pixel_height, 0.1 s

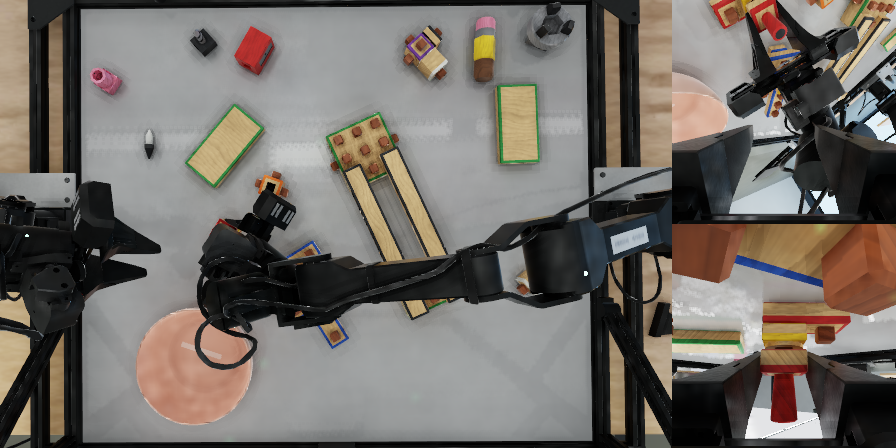R -177 673 -8, -65 64 40, -53 0 -85, 31. L -236 521 -39, 73 68 -12, 58 -51 63, 45. Camera 716, -1 100 1, 100 1 0

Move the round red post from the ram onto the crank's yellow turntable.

R228233037500499498469 L144260194500500500501
